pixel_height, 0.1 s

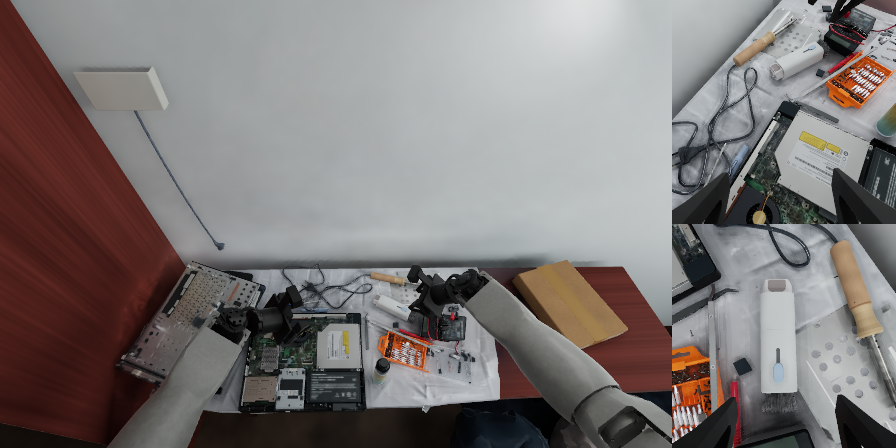R 236 895 442, -47 84 27, 50 0 87, 60. L -79 811 358, 71 58 39, 47 1 -88, 63. Base. Camera 1010, 0 78 63, 100 0 0

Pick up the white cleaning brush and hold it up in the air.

R415299109500500500499 L312320188499516499501 B500500500
